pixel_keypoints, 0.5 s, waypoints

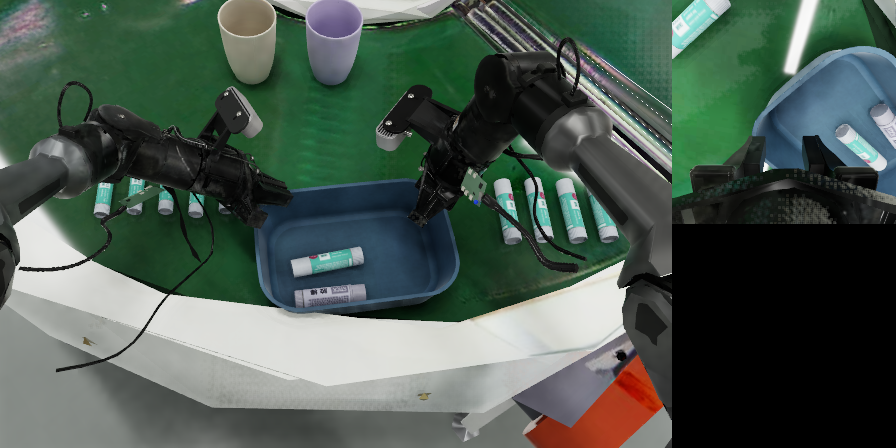R 119 -38 738, -21 40 89, -55 71 -45, 31. L -73 -39 770, 75 20 63, -41 -61 68, 3. Camera 730, 6 -47 -88

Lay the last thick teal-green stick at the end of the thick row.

R557422504514479490521530493 L356416500440446498444459502
